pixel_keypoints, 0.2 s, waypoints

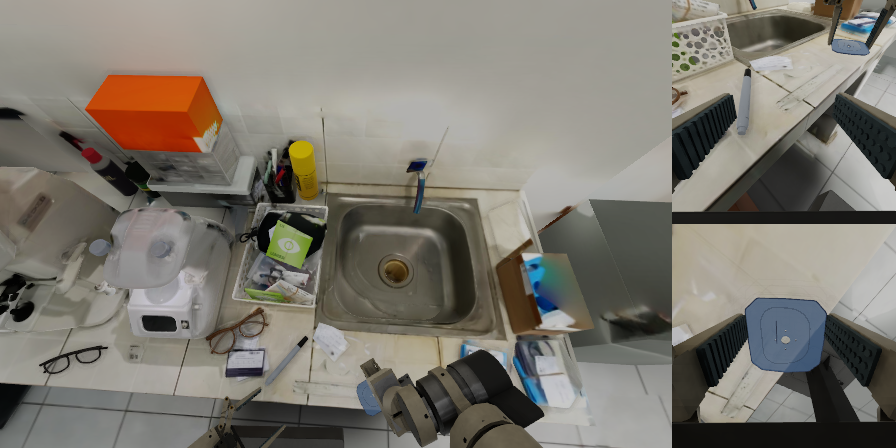R 92 353 594, 1 45 89, 47 79 -40, 62. L -130 370 568, 69 -33 64, 65 66 -37, 75. Camera 729, -1 -47 -88

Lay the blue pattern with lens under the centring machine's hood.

R526752503512719499532772505 L379848500451807498422740502
